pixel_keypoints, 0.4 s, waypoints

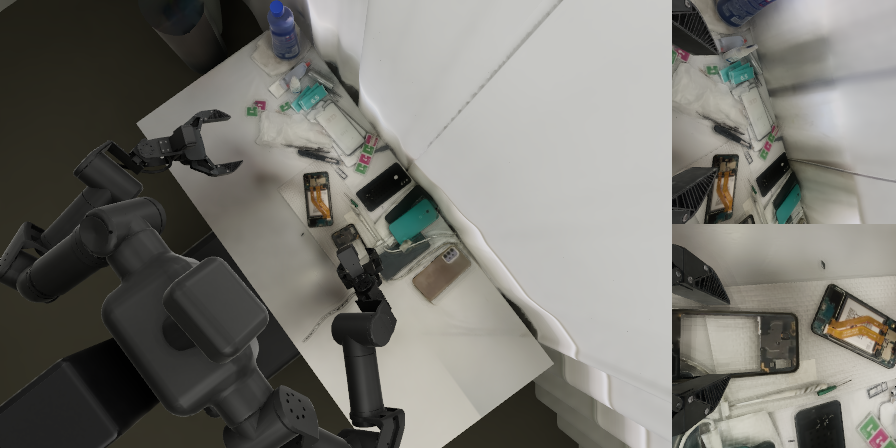R 60 93 1475, -14 -34 93, 87 -49 -5, 74. L -231 -208 1291, 81 -23 54, 26 96 1, 108. Camera 1500, 0 -5 -100

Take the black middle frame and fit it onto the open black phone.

R537574476507557468535537480 L372409535423440527419364500
